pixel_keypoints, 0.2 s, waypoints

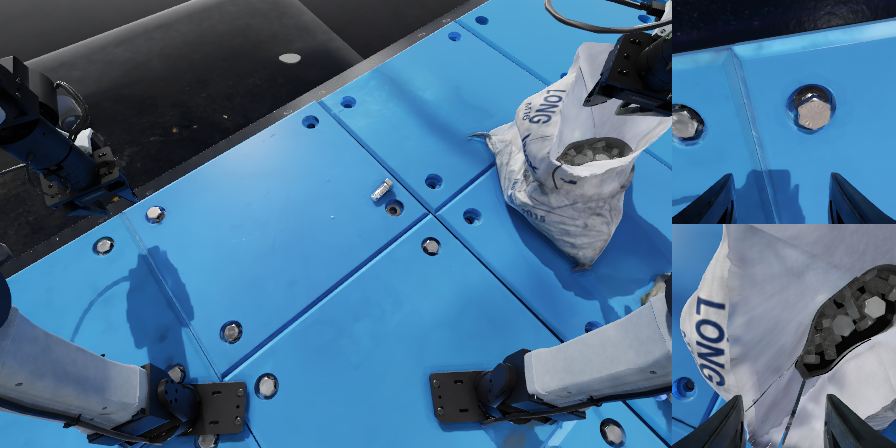R 387 -174 433, 15 6 99, 91 38 -16, 41. L -382 -37 531, -2 41 91, 86 -46 22, 47. Camera 566, 2 -40 -92

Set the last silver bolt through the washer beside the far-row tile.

R763275587679340561723358566 L228407500303455501261482499
